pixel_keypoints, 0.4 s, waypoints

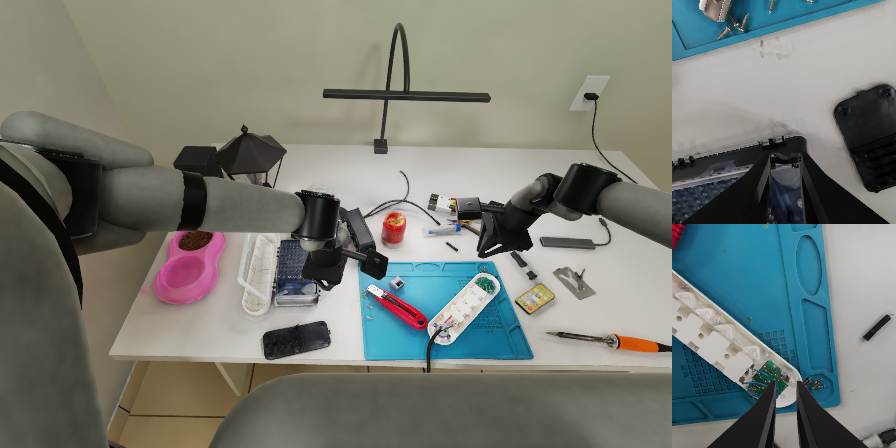R 303 56 683, -27 66 70, 14 -69 71, 13. L -17 117 662, 0 69 73, -24 71 -67, 18. Base. Camera 639, 1 -69 -73

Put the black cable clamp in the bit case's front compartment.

R684481500647552497645530503 L452527508457594510458574505 B500500500
